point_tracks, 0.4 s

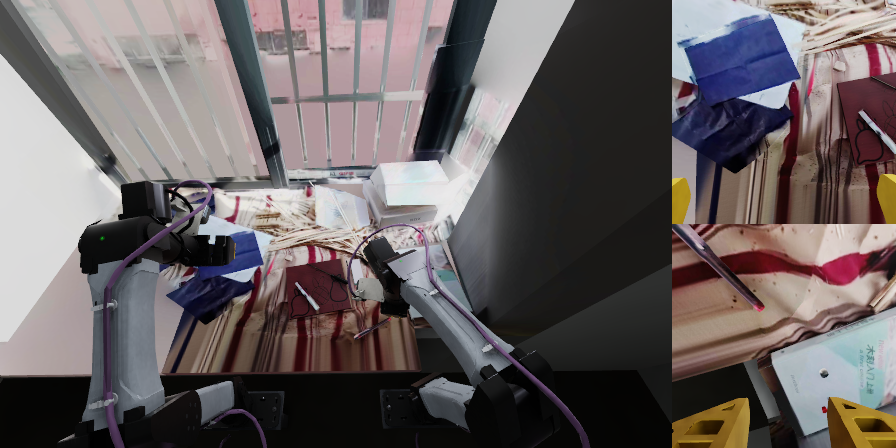R 157 205 706, 18 47 86, 16 -88 44, 35. L -297 61 600, 0 15 99, 100 0 0, 93. Camera 821, -2 -63 -78
0: (395.7, 289.3, 0.602)
1: (394.5, 311.5, 0.693)
2: (395.8, 290.5, 0.718)
10: (172.5, 247.7, 0.482)
11: (229.9, 250.8, 0.600)
12: (180.1, 251.1, 0.601)

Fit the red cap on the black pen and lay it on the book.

0: (379.8, 302.0, 0.630)
1: (390.4, 321.2, 0.715)
2: (384.4, 301.4, 0.744)
